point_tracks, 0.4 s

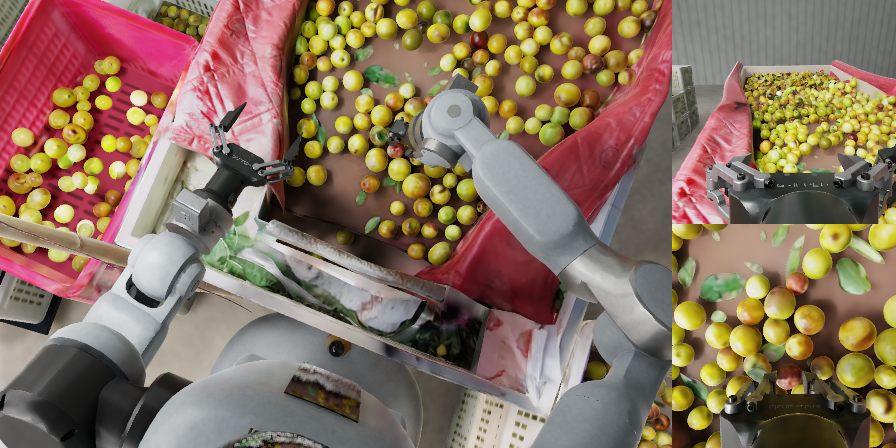R 118 -143 1183, -16 0 99, 84 52 14, 30. L -97 -169 1006, 47 -79 40, 87 48 -9, 102. Camera 1160, 0 -18 -98
0: (418.2, 138.6, 1.064)
1: (388.4, 139.9, 1.179)
2: (410.7, 154.3, 1.186)
10: (233.9, 174.6, 0.958)
11: (307.9, 135.1, 1.000)
12: (241.3, 99.5, 1.011)

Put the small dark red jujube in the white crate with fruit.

0: (451.4, 154.0, 0.988)
1: (418.0, 154.9, 1.103)
2: (434.9, 168.8, 1.109)
